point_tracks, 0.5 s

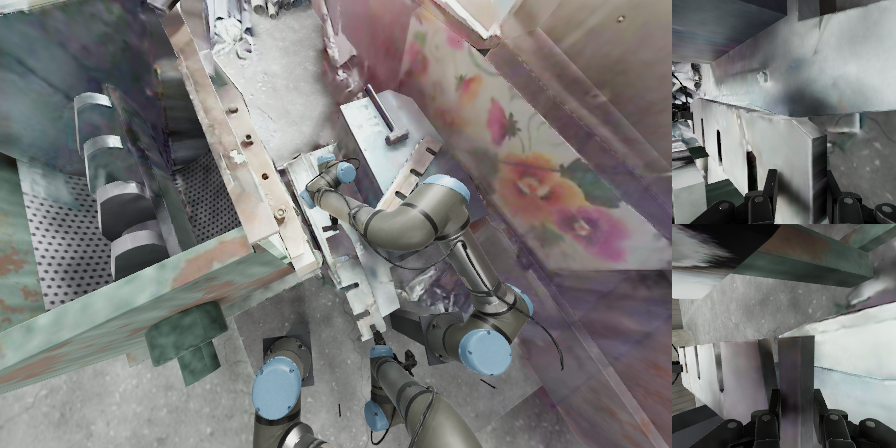R -8 15 1063, 9 90 43, -16 -41 90, 27. L 155 436 958, -29 -56 78, 18 76 62, 39. Camera 895, 6 -27 -96
0: (331.9, 202.7, 1.012)
1: (335.2, 229.6, 1.042)
2: (333.6, 225.1, 1.085)
10: (387.0, 359.1, 0.865)
11: (374.0, 333.1, 0.976)
12: (372.9, 326.2, 0.940)

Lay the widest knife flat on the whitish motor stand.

0: (333.1, 205.3, 1.038)
1: (335.9, 230.1, 1.080)
2: (335.2, 228.3, 1.098)
10: (388.4, 356.0, 0.893)
11: (375.0, 329.0, 0.992)
12: (374.6, 326.7, 0.979)
